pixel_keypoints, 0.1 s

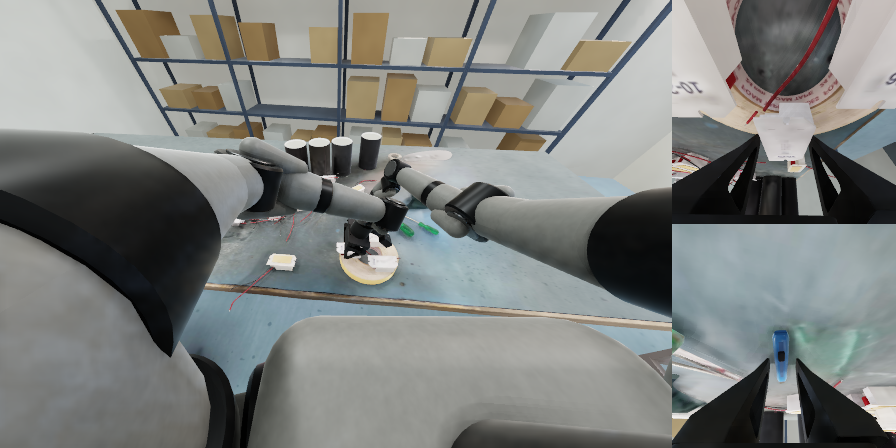R 148 -44 785, -1 45 89, -100 2 -2, 31. L 36 81 616, -35 65 67, -2 71 -70, 59. Base. Camera 547, 1 -69 -72

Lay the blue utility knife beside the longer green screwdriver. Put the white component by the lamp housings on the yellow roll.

R540459490541485491526485489 L529499483512551480512518492 B500500500
